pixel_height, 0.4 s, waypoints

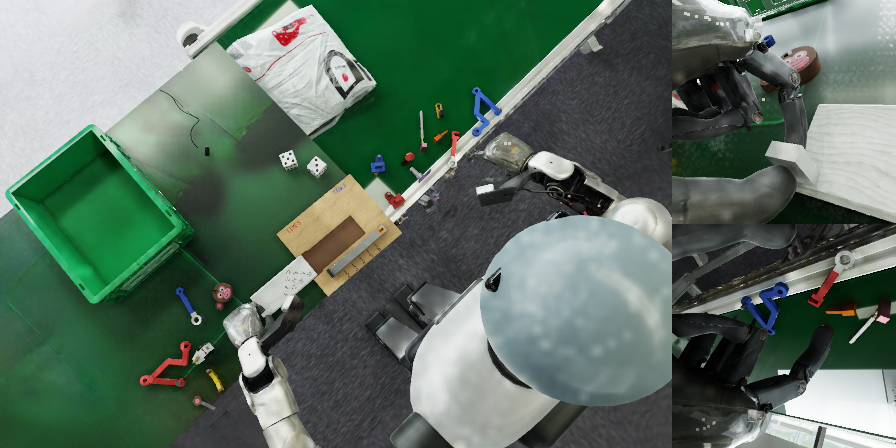R 375 1128 348, -25 97 1, -66 -18 73, 55, tips 96 90 104, 39 161 136, 15 103 70, -4 109 76, -20 105 68. L -195 1201 -20, 12 99 10, 65 0 -76, 9, tips 90 -113 94, 40 -130 128, 15 -101 70, -3 -112 70, -17 -107 70. Camera 1236, -1 98 18, 100 1 0

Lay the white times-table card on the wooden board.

R481172108500500500498t500500500i500500500 L269311036500500500493t500500500i500500500
